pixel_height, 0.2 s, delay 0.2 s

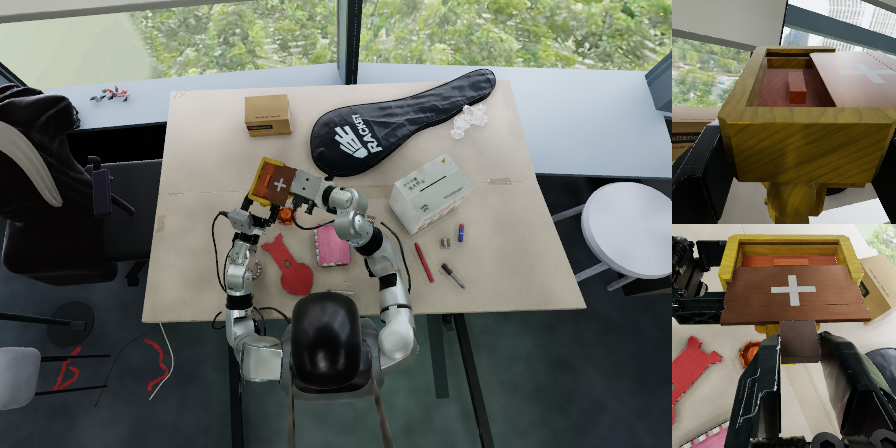R -92 790 364, -73 55 41, 33 -25 91, 22. L -177 838 379, 34 -26 90, 90 -18 -39, 62. Camera 1039, 0 94 33, 100 0 0

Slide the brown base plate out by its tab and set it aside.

R306192254500501500478 L266193201500499500459
